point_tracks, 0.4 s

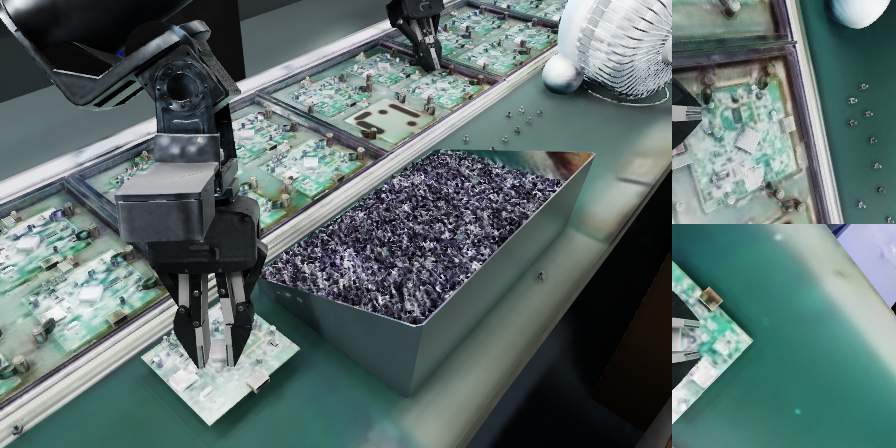R -99 101 455, 2 96 27, -100 3 -3, 18. L 165 -280 944, 31 94 14, -84 34 -42, 0. Camera 404, 1 -77 -64
0: (206.3, 204.9, 0.422)
1: (241.0, 343.1, 0.456)
2: (195.4, 344.7, 0.454)
10: (410.9, -5.8, 0.927)
11: (426.4, 64.4, 0.940)
12: (435.2, 61.9, 0.949)

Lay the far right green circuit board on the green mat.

0: (206.9, 215.6, 0.430)
1: (248.1, 349.8, 0.465)
2: (188.2, 352.0, 0.463)
10: (410.3, -4.5, 0.931)
11: (425.4, 65.7, 0.945)
12: (434.1, 63.2, 0.954)
